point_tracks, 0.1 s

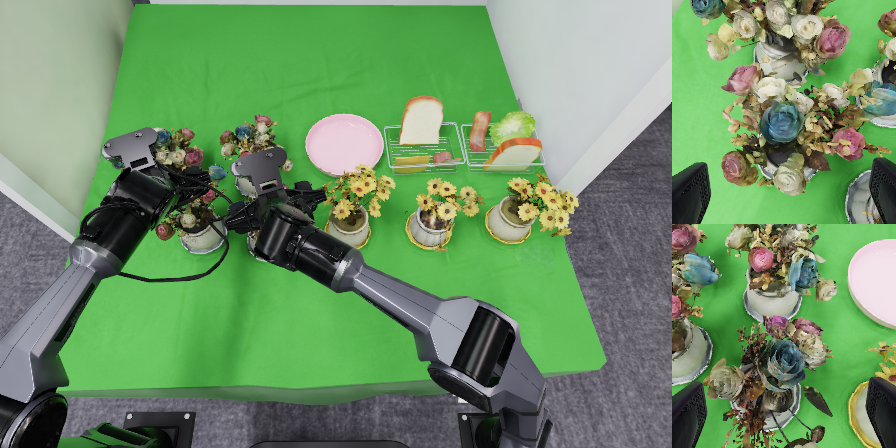R -112 -45 700, -23 -27 94, 94 -30 14, 84. L -299 -57 703, -27 -11 96, 90 -38 21, 84. Camera 855, 1 -47 -88
0: (278.5, 215.6, 0.587)
1: (243.4, 207.5, 0.692)
2: (300.8, 190.0, 0.707)
10: (155.4, 194.3, 0.588)
11: (195.2, 181.1, 0.714)
12: (136.6, 202.5, 0.692)

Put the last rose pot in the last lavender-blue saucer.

done
